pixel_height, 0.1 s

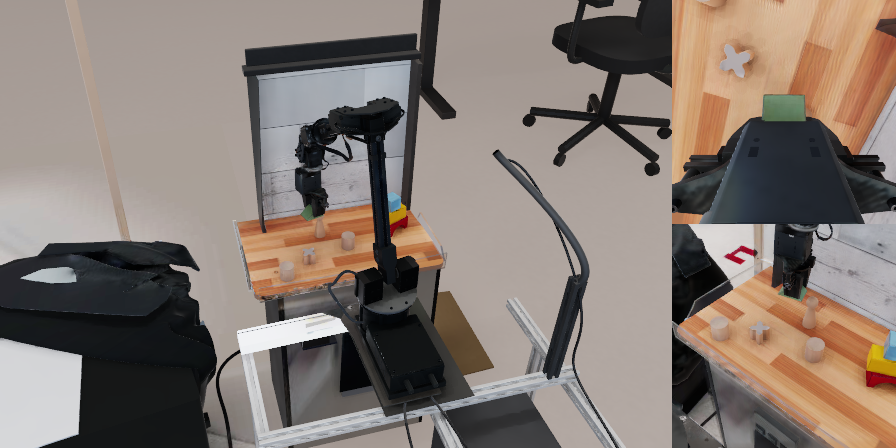R -44 746 1092, -1 100 -1, -53 1 85, 29. Camera 839, 0 59 81, 100 0 0

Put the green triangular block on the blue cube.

R333201104500500500490
